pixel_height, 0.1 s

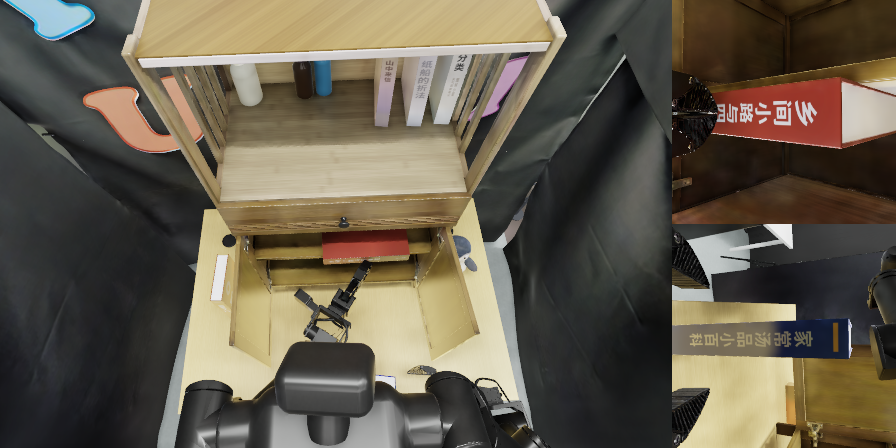R 196 1300 66, -97 24 10, 10 0 99, 86. L 69 1053 384, 53 1 85, 0 -100 1, 0. Camera 1427, -2 90 44, 100 2 0

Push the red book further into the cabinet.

R407389127500500500499 L366257375501500501500
